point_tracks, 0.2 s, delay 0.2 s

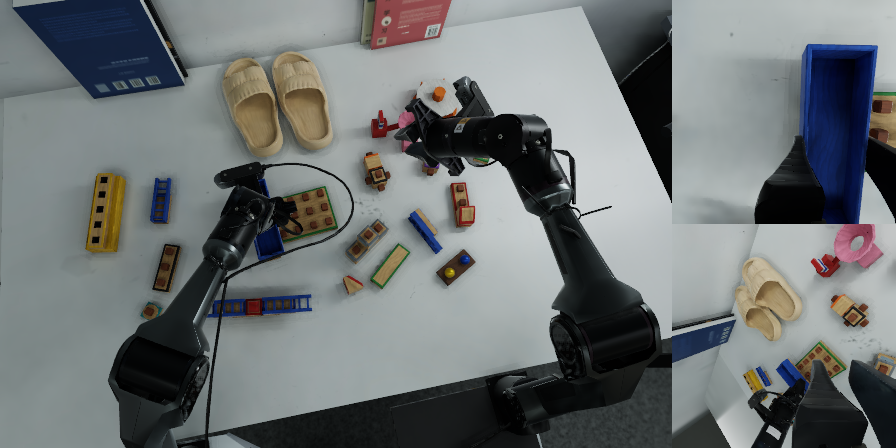R 121 -140 777, -50 -10 86, 59 68 43, 27. L -146 -11 913, -7 6 100, 96 -27 8, 52. Camera 930, 0 -29 -96
0: (460.1, 136.7, 0.674)
1: (400.4, 130.2, 0.767)
2: (415.0, 151.2, 0.787)
10: (255.5, 213.8, 0.793)
11: (279.4, 213.7, 0.916)
12: (244.1, 223.4, 0.910)

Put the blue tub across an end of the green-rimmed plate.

0: (459.9, 136.5, 0.674)
1: (400.2, 130.2, 0.767)
2: (414.9, 151.2, 0.787)
10: (256.4, 216.9, 0.805)
11: (276.1, 219.9, 0.927)
12: (247.7, 227.6, 0.921)
